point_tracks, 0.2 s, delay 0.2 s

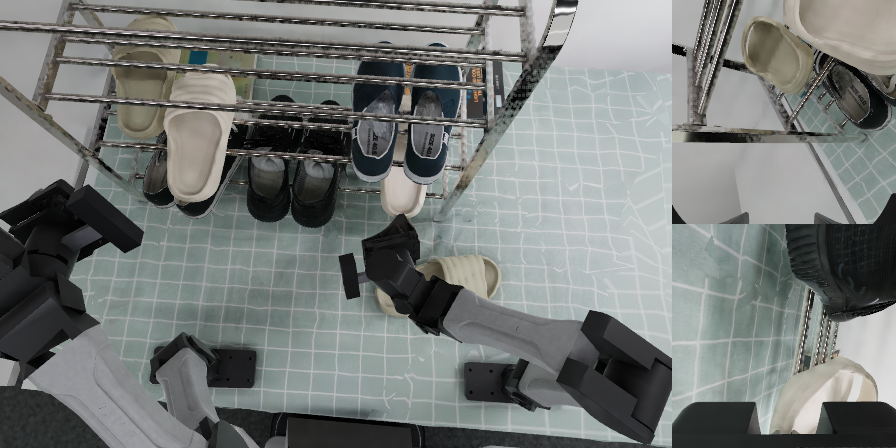R 129 -7 859, -19 -65 73, -12 -73 -68, 10. L -406 -22 637, -15 -66 74, 44 63 65, 54. Camera 915, 0 -30 -96
0: (423.3, 265.3, 0.771)
1: (402.8, 226.2, 0.869)
2: (402.5, 214.9, 0.849)
10: (23.0, 270.1, 0.549)
11: (74.9, 224.8, 0.661)
12: (31.1, 191.4, 0.613)

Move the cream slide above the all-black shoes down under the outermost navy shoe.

0: (431.5, 276.2, 0.766)
1: (411.9, 247.1, 0.882)
2: (410.9, 219.9, 0.840)
10: (54.7, 272.2, 0.563)
11: (105.9, 232.2, 0.679)
12: (68.5, 196.8, 0.635)
